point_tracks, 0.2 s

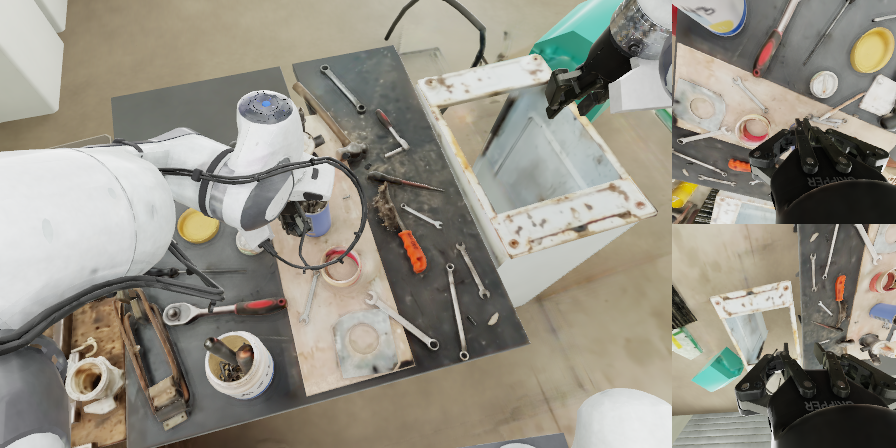R 376 -185 669, -1 30 95, -99 11 -5, 49. L -94 5 824, -1 46 89, -61 -71 35, 9. Camera 843, 0 -46 -89
0: (617.2, 59.1, 0.555)
1: (588.6, 107.6, 0.671)
2: (547.7, 111.6, 0.667)
10: (282.7, 195.5, 0.717)
11: (284.6, 221.5, 0.829)
12: (292.9, 231.9, 0.819)

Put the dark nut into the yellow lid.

0: (617.3, 58.9, 0.555)
1: (588.3, 107.6, 0.671)
2: (547.9, 111.5, 0.667)
10: (262.8, 191.4, 0.729)
11: (269.4, 219.8, 0.839)
12: (274.8, 226.9, 0.832)
